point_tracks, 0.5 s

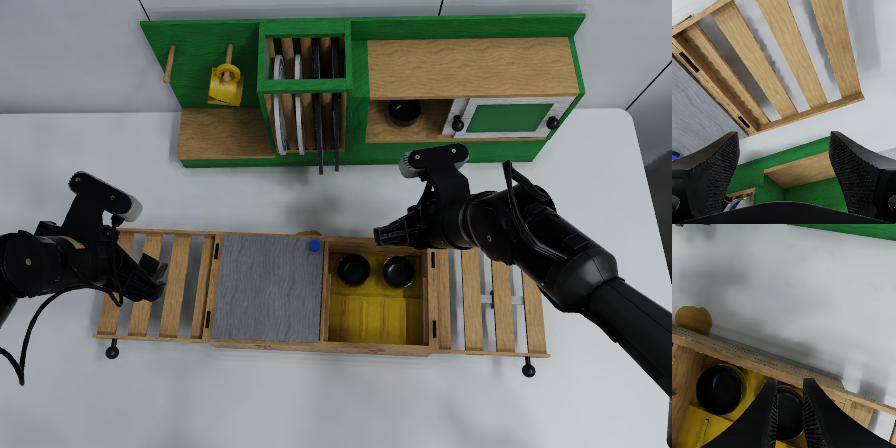R 107 -2 701, -26 -1 97, 95 -19 26, 13. L -257 41 665, 18 1 98, -88 -44 16, 70. Camera 799, 0 -35 -94
0: (459.1, 223.2, 0.585)
1: (404.2, 225.2, 0.697)
2: (426.4, 220.5, 0.705)
10: (70.5, 261.9, 0.547)
11: (105.7, 240.4, 0.673)
12: (163.9, 272.0, 0.658)

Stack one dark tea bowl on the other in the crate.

0: (413.7, 239.4, 0.629)
1: (391.0, 266.7, 0.742)
2: (410.8, 260.5, 0.745)
10: (70.8, 261.8, 0.547)
11: (106.1, 240.6, 0.673)
12: (163.9, 271.9, 0.658)
